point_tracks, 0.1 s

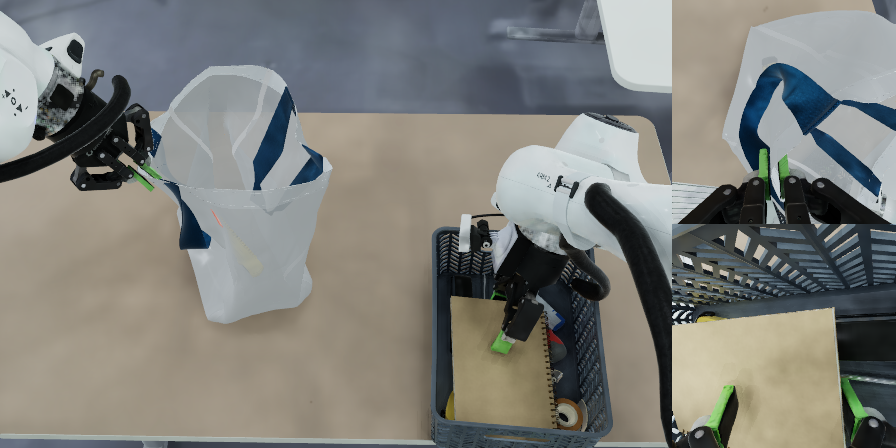R 228 155 1106, -35 81 47, 7 -48 87, 80. L -254 -64 1032, 43 43 79, 65 -76 5, 7. Camera 1045, 0 -56 -83
0: (533.2, 266.3, 1.049)
1: (498.1, 353.4, 1.062)
2: (490.6, 311.5, 1.149)
10: (85.0, 129.2, 0.936)
11: (153.4, 168.6, 1.032)
12: (139.9, 183.9, 1.031)

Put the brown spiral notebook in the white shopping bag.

0: (536.8, 252.0, 1.037)
1: (502.6, 341.9, 1.039)
2: (493.7, 305.2, 1.131)
10: (84.8, 129.2, 0.936)
11: (151.6, 170.6, 1.032)
12: (141.7, 181.8, 1.031)
